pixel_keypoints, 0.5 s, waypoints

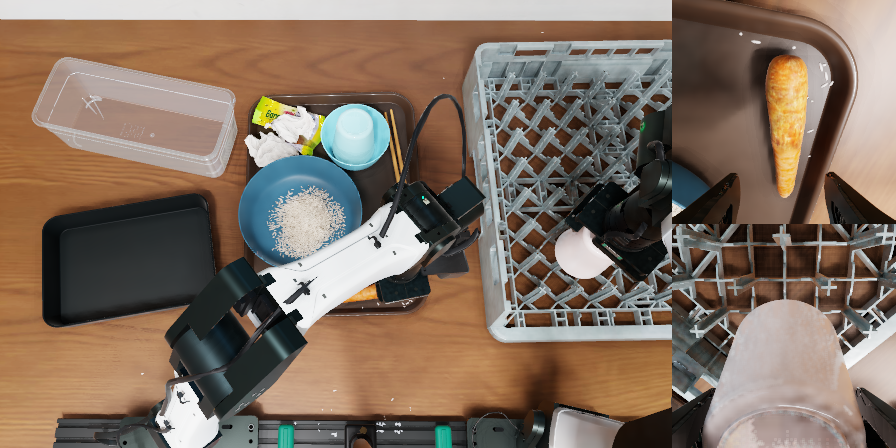R 352 25 751, 7 24 97, 71 67 -22, 66. L 81 81 840, -4 34 94, 20 93 -32, 40. Camera 907, -1 -33 -94

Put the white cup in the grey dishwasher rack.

R801490508747510500774544511 L568545496560606497552553496
